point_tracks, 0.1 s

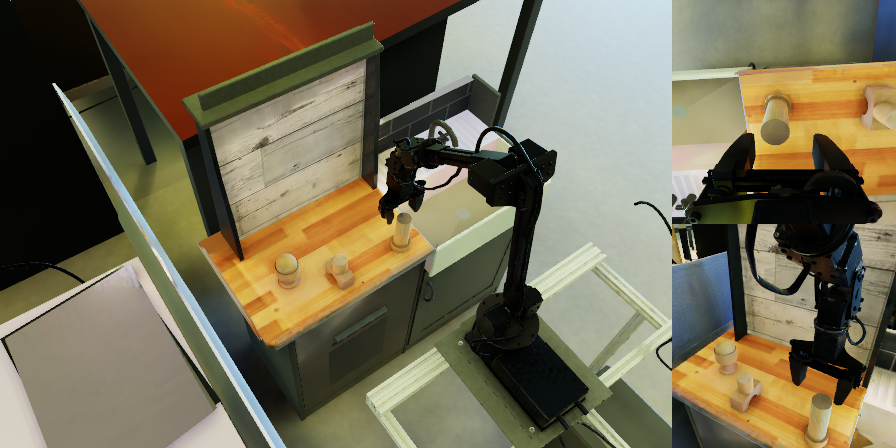R 123 -26 1106, 0 61 79, -86 41 -31, 55. Camera 990, 0 -60 -80
0: (406.4, 167.1, 1.011)
1: (416.4, 202.6, 1.117)
2: (384.1, 218.3, 1.094)

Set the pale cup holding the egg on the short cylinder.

0: (388.5, 168.4, 0.997)
1: (399.8, 203.2, 1.105)
2: (368.2, 221.3, 1.079)
